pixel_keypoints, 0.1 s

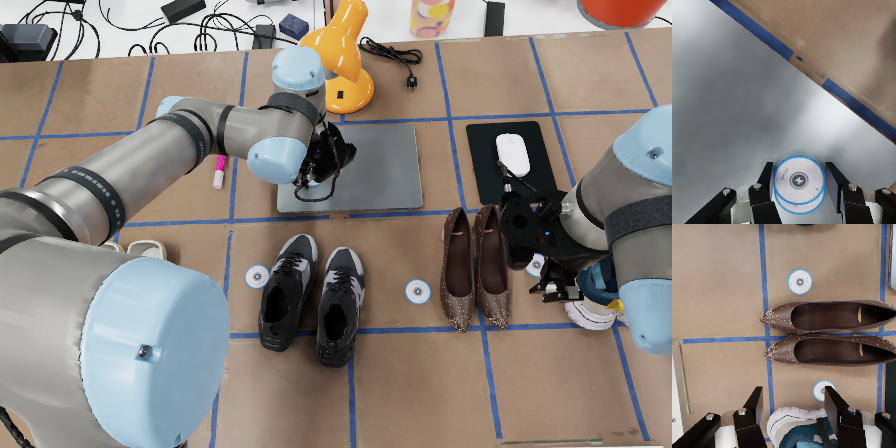R 291 68 632, 4 42 91, 1 -91 42, 57. L -45 -100 915, 4 42 91, -79 57 -23, 49. Camera 815, -4 -42 -91

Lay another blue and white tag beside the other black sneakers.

R734522500702606502692535499 L471374479464437482489413481
